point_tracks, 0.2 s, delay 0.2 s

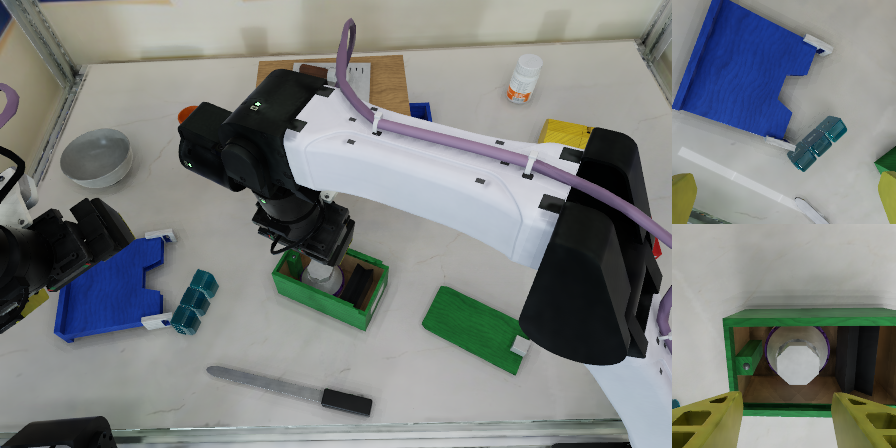R -30 22 586, 11 36 93, 89 37 -25, 43. L -281 47 509, 2 15 99, 81 -58 7, 92. Camera 619, -5 -54 -84
0: (293.9, 203.7, 0.475)
1: (290.7, 232.2, 0.594)
2: (334.9, 251.4, 0.578)
10: (-1.5, 259.0, 0.391)
11: (122.1, 237.1, 0.513)
12: (35.2, 297.2, 0.505)

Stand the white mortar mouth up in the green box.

0: (293.3, 216.5, 0.484)
1: (292.0, 246.7, 0.602)
2: (336.3, 264.8, 0.584)
10: (-1.4, 259.0, 0.391)
11: (122.5, 236.9, 0.514)
12: (34.9, 297.4, 0.505)
